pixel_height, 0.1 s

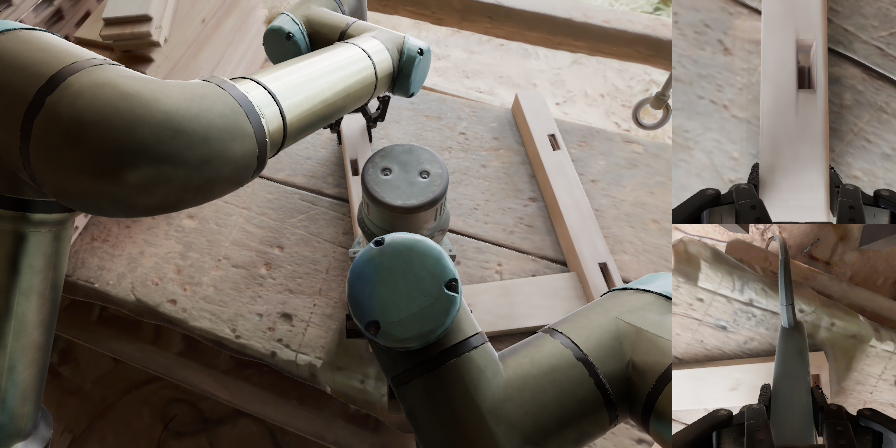R 42 606 211, 6 97 25, -100 6 2, 35. L -24 739 644, 2 99 -15, -100 0 -10, 52. Camera 768, -7 85 52, 100 8 0

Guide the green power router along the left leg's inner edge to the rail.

R409334161500500500466 L354136028500500500460
